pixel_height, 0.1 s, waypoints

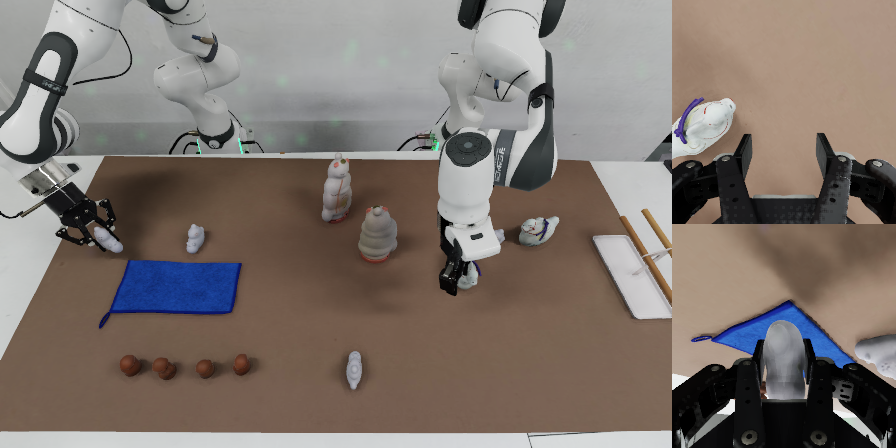R -555 797 526, 50 79 -36, 59 -1 81, 35. L 275 731 390, 18 97 -17, -57 -3 -82, 58. Camera 875, 1 80 60, 100 -2 0

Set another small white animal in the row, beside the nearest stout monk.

R131248085495513495465 L472267147501487499499
